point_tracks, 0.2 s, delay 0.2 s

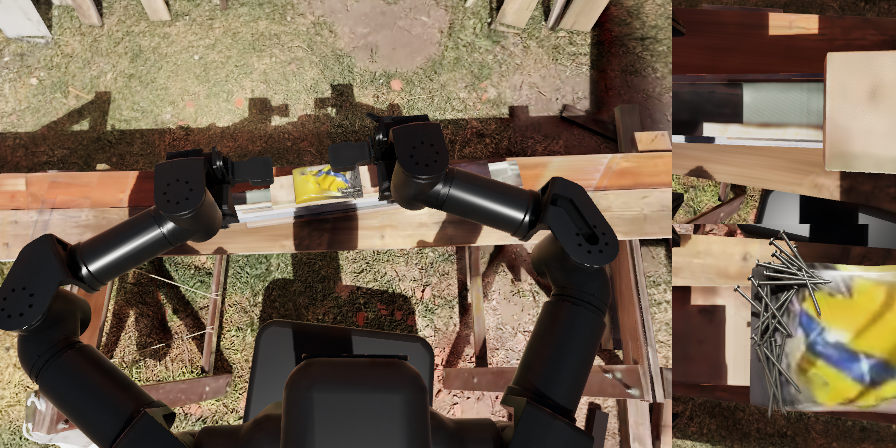R 113 -97 948, 0 26 97, -14 -96 26, 105. L -247 -45 955, 0 26 97, 13 96 -26, 105. Camera 1015, 0 -26 -97
0: (394.9, 157.4, 0.832)
1: (392.3, 206.6, 0.932)
2: (382.9, 153.7, 0.963)
10: (209.0, 185.2, 0.839)
11: (226.3, 231.0, 0.939)
12: (222.7, 177.6, 0.971)

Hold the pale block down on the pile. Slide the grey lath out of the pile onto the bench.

0: (392.7, 157.8, 0.836)
1: (390.5, 206.8, 0.936)
2: (381.1, 154.1, 0.968)
10: (211.6, 184.8, 0.843)
11: (228.6, 230.6, 0.943)
12: (224.8, 177.5, 0.975)
